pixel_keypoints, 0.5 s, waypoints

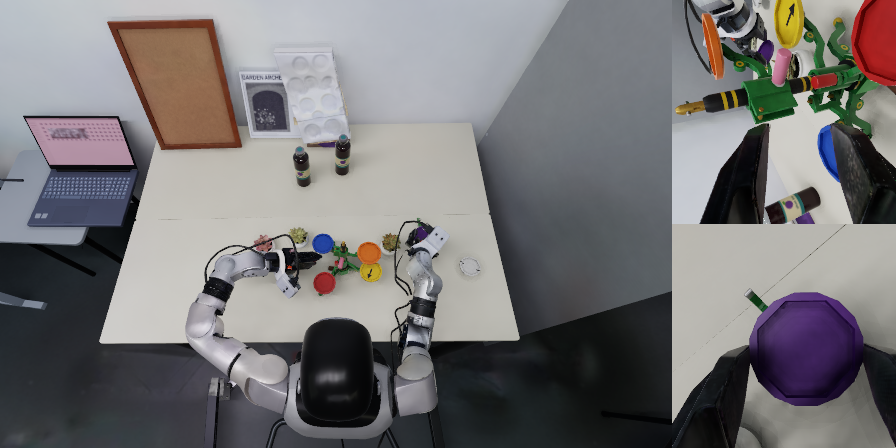R 268 41 1062, 27 -43 86, 78 62 7, 61. L -55 96 913, 86 3 51, -45 49 75, 34. Camera 1030, 1 -44 -90

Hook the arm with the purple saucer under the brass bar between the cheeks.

R584549499581513500591525497 L436556500475561503484547497
